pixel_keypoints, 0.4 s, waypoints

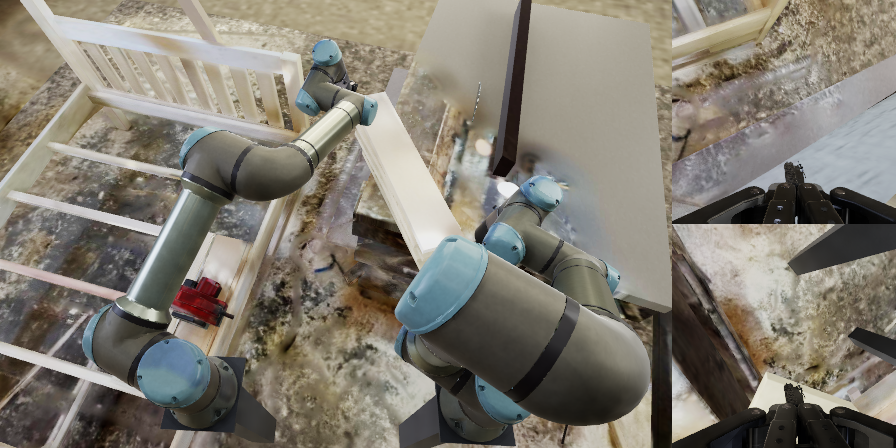R 329 95 1037, -23 50 83, -71 50 -50, 0. L 39 -402 1387, 22 19 96, 63 -78 1, 0. Camera 987, 0 -53 -85

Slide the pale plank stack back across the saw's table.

R657517509635548508634557507 L508299507518323504516326505
